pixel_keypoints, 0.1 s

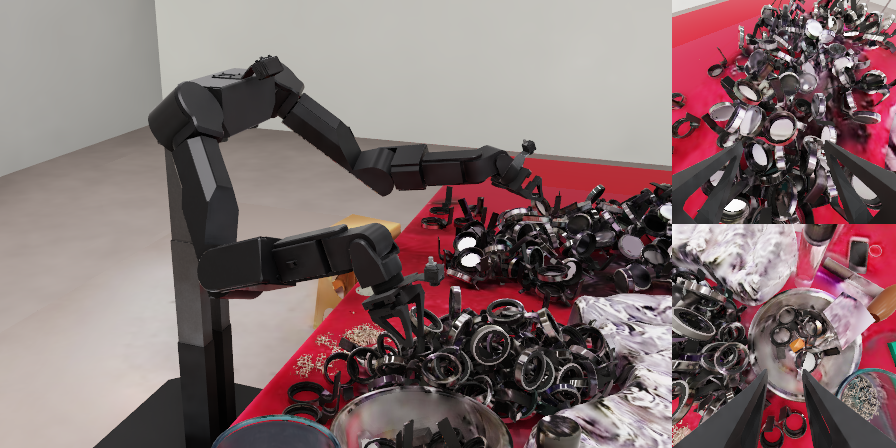R 129 187 1260, 43 90 6, -52 30 -80, 39. L 512 -85 2009, 66 48 58, 49 30 -82, 93. Base. Camera 835, 0 -94 -34

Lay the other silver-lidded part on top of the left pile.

R546570500584654502567678498 L664403493705447490673430494 B500500500
